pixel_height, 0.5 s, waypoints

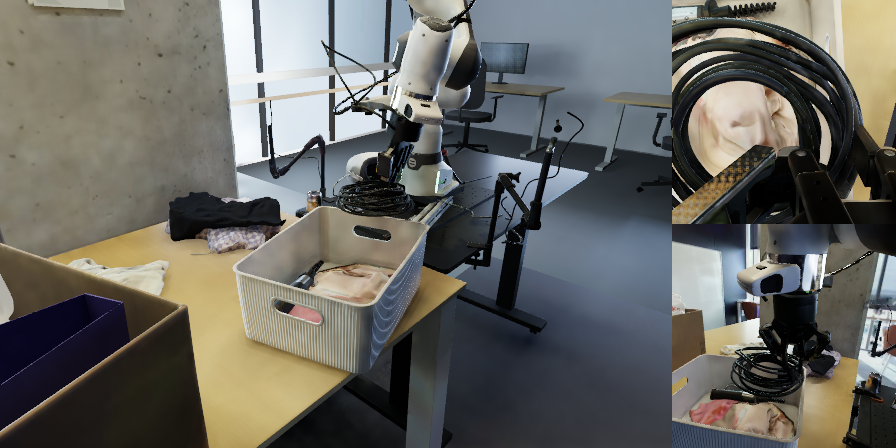R 116 322 972, -22 97 12, 50 1 86, 30. Camera 565, 0 40 92, 100 0 0

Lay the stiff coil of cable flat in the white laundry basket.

R371212196501492498470
